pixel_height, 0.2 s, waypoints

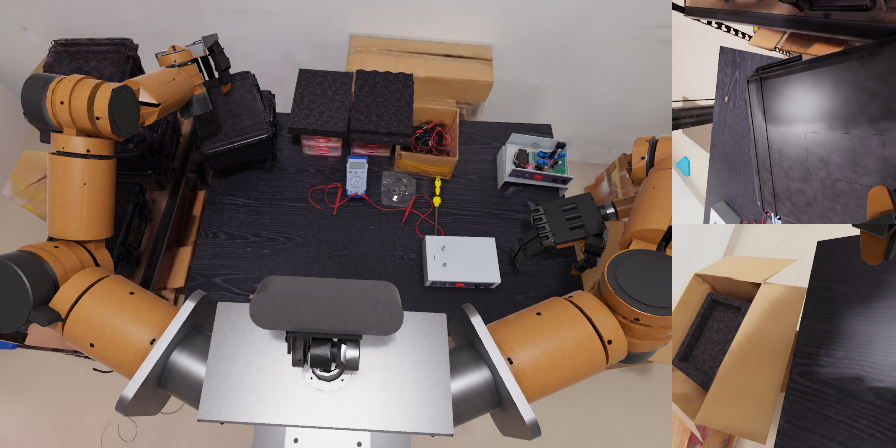R 605 1066 382, 32 85 -41, 69 -51 -51, 114, tips -94 -59 161, -150 -178 144, -126 -199 141, -37 -90 44, -19 -109 36. L -372 930 896, 40 84 -37, -75 53 39, 113, tips -97 59 160, -149 178 144, -125 200 141, -37 91 42, -18 109 35. Camera 1194, -1 91 43, 100 1 0

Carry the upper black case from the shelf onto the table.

R557262128500500500499i500500500r500500500 L216090257500500500499t500500500i500500500m500500500r500500500l500500500
